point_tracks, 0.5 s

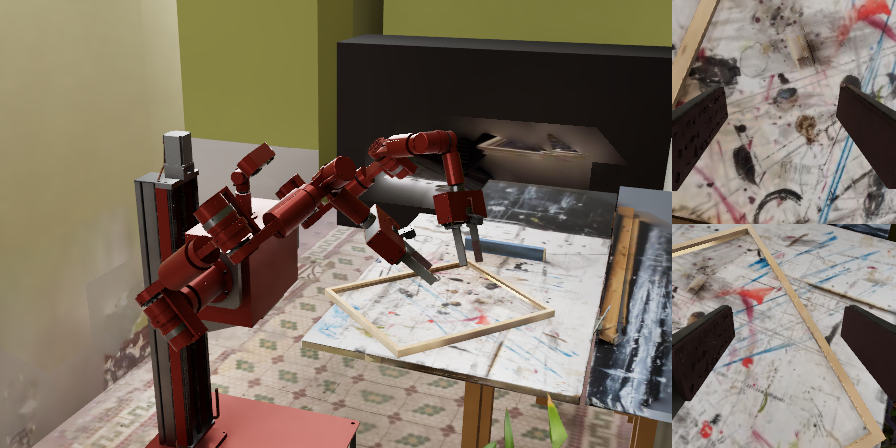R 199 103 1625, 74 62 24, 1 34 -94, 66. L 336 86 1870, 18 98 -7, -67 7 -74, 65. Base. Head 5 45. Camera 804, 0 -94 -34
0: (387.4, 237.1, 1.597)
1: (425.1, 263.8, 1.666)
2: (430.2, 279.7, 1.585)
10: (461.6, 211.4, 1.878)
11: (461.4, 260.4, 1.838)
12: (479.8, 256.9, 1.901)
base: (0.000, 0.000, 0.000)
head: (0.081, 0.781)

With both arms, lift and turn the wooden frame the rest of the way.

0: (387.5, 237.2, 1.597)
1: (425.3, 263.8, 1.665)
2: (430.4, 279.7, 1.585)
10: (479.3, 212.4, 1.897)
11: (479.4, 260.1, 1.851)
12: (504.5, 256.0, 1.897)
head: (0.080, 0.779)
